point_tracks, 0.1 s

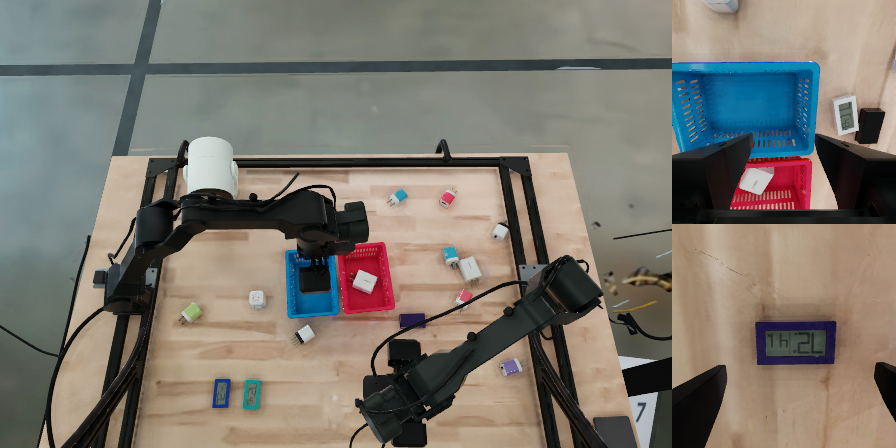R 126 340 904, -9 41 91, 1 -91 41, 79. L -51 73 989, -1 35 94, -8 -93 35, 57. Camera 1031, -1 -42 -91
0: (413.7, 389.2, 0.795)
1: (400.1, 421.0, 0.884)
2: (397.6, 368.4, 0.925)
10: (310.8, 240.1, 0.877)
11: (311.8, 241.0, 1.002)
12: (314.0, 274.6, 0.976)

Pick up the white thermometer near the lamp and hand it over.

0: (413.7, 389.2, 0.796)
1: (400.2, 421.3, 0.884)
2: (397.7, 368.1, 0.925)
10: (309.0, 197.3, 0.918)
11: (306.9, 205.4, 1.042)
12: (309.5, 235.6, 1.014)
